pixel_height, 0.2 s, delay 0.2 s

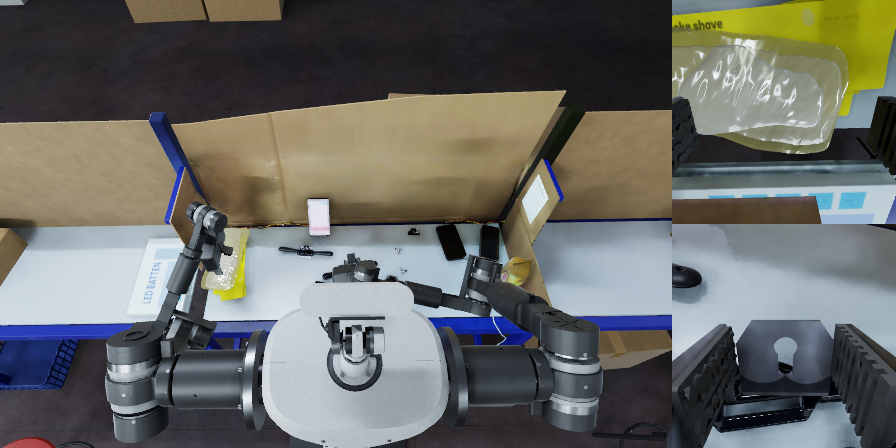R 40 1232 666, -4 68 74, 98 -11 15, 43. L -412 1166 641, -1 100 -2, 0 -2 -100, 80. Camera 1281, -1 83 56, 100 2 0

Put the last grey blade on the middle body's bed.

R352264041500500500495 L221261114
